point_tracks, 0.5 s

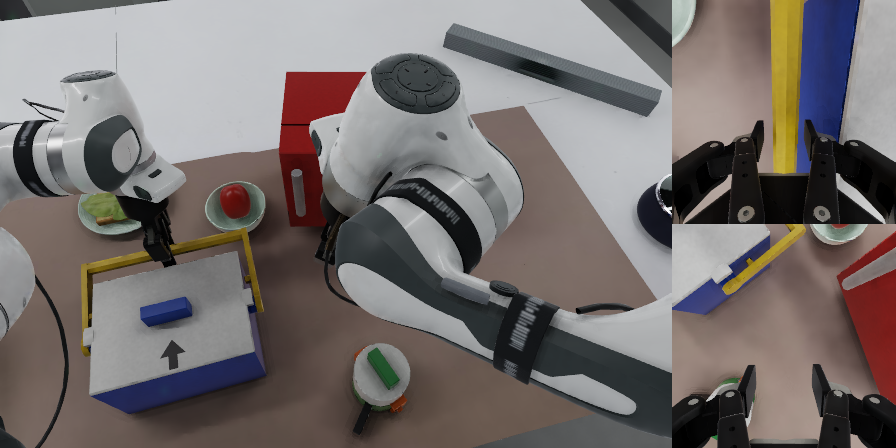R -7 24 640, -20 40 89, 37 -82 45, 50. L -314 57 809, 6 75 66, 27 62 -74, 43. Camera 834, 0 -55 -83
0: (350.2, 204.7, 0.533)
1: (322.5, 260.1, 0.625)
2: (340.0, 220.9, 0.656)
10: (146.5, 204.7, 0.730)
11: (168.8, 266.1, 0.786)
12: (169.3, 243.7, 0.832)

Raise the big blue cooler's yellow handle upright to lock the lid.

0: (348.9, 204.0, 0.534)
1: (321.5, 259.6, 0.625)
2: (338.9, 220.6, 0.656)
10: (147.8, 207.0, 0.728)
11: (170.4, 260.1, 0.800)
12: (170.5, 252.2, 0.816)
